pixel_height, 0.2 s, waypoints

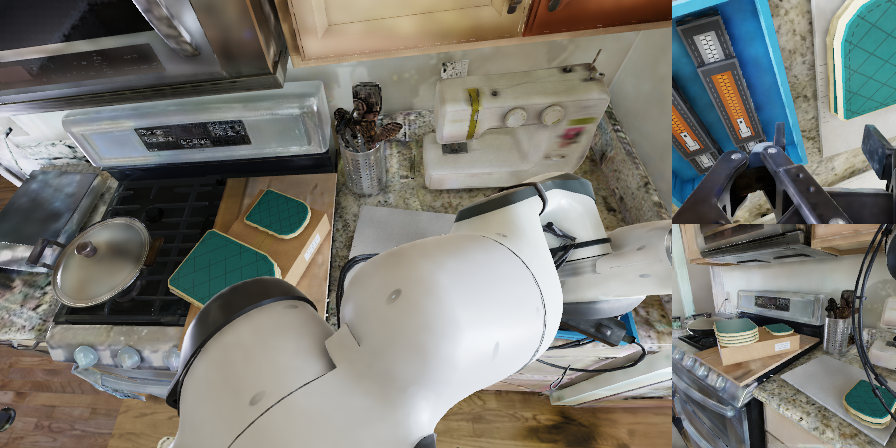R 293 701 302, -9 93 37, -89 -24 38, 60. Camera 847, -13 83 54, 99 15 0

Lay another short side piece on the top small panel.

R556268112476481484501
